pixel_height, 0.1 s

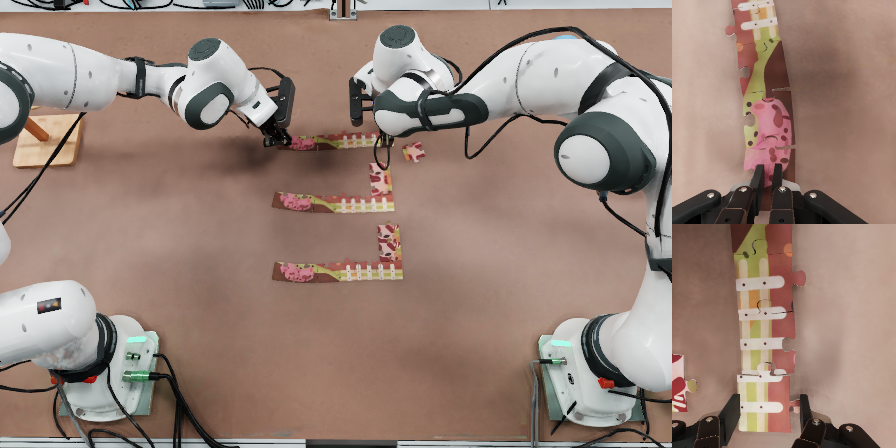R 112 1024 640, 1 100 -1, -3 1 100, 54. L -148 1022 628, 37 93 -4, -9 0 -100, 12. Camera 1038, -1 94 35, 100 2 0

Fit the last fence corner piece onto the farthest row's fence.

R384136013500500500488 L286141012500500501501
